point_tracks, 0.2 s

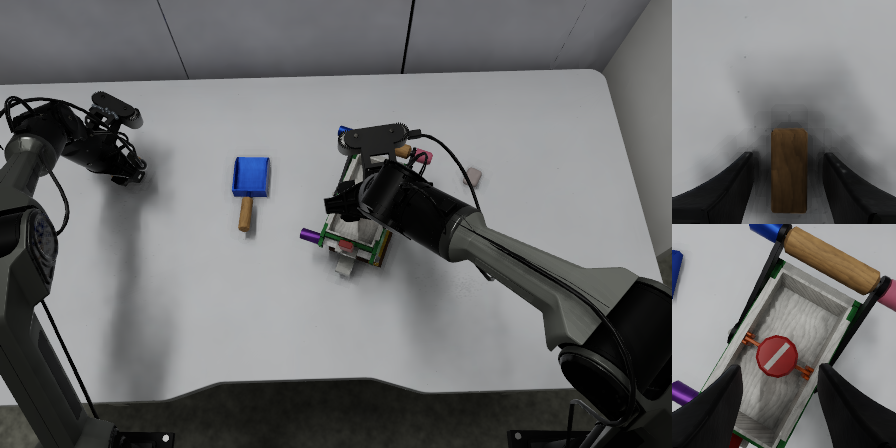R 51 -43 790, -9 -10 99, 98 -16 7, 50. L -370 -98 954, 14 18 97, 87 45 -21, 49. Camera 853, -1 -40 -92
0: (385.4, 199.0, 0.671)
1: (347.0, 198.0, 0.787)
2: (394.5, 190.5, 0.792)
10: (84.7, 146.1, 0.837)
11: (141.0, 176.4, 0.946)
12: (109.9, 159.6, 0.961)

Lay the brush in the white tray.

0: (385.5, 198.8, 0.671)
1: (346.9, 197.8, 0.787)
2: (394.7, 190.3, 0.792)
10: (85.1, 146.3, 0.837)
11: (132.0, 171.5, 0.951)
12: (119.3, 164.7, 0.957)
